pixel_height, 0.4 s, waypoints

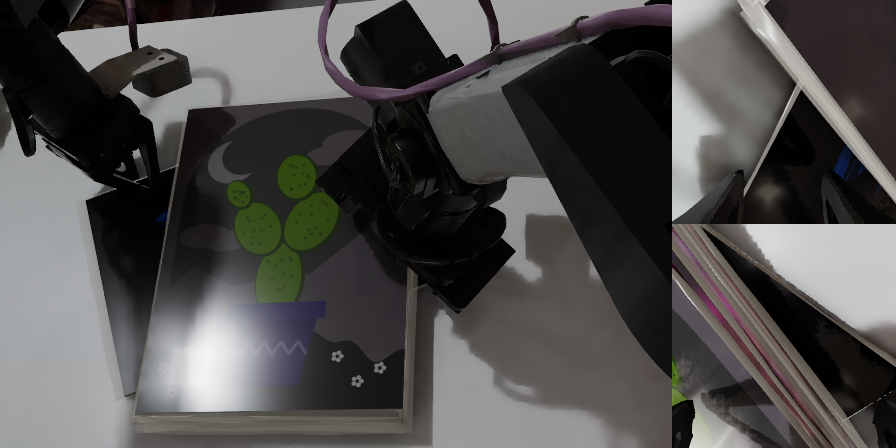R -92 695 428, -36 91 22, 66 41 -63, 89. L -323 707 530, 26 95 -15, 69 -29 -66, 40. Camera 727, -17 83 54, 98 20 0

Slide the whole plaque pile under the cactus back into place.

R401215037508498498501 L127201023490495503501
